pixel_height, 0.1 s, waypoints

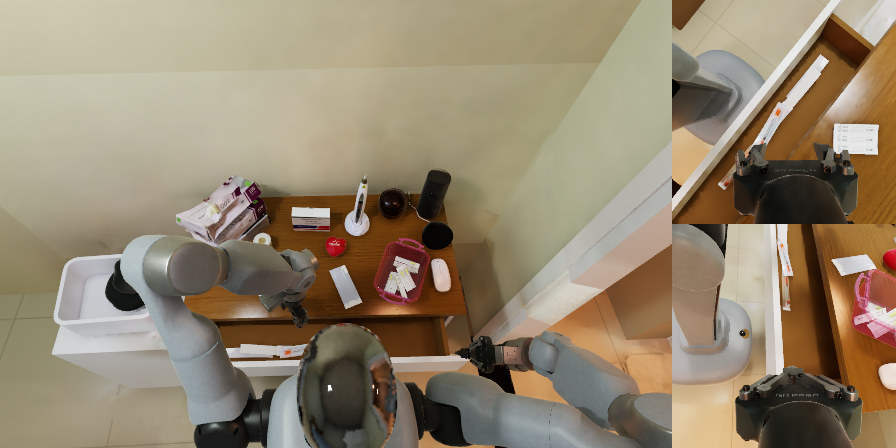R 356 1179 295, -47 85 24, 4 -25 97, 0. L -117 1166 391, -10 99 -5, -65 -3 76, 69. Camera 1240, 1 85 52, 100 -1 0

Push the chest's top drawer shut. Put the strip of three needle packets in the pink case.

R457353062500500501501 L281304080506446499501
